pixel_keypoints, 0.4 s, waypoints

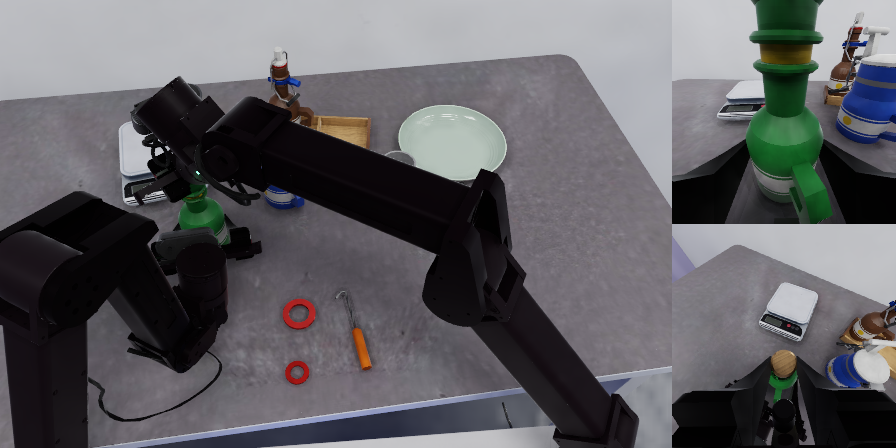R -208 -79 724, -45 -4 89, 77 -52 36, 30. L -212 2 833, -21 -64 74, 98 -17 13, 70. Camera 717, 0 -60 -80

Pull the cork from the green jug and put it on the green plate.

R366377453335386462348376448 L369597511384522517354528521
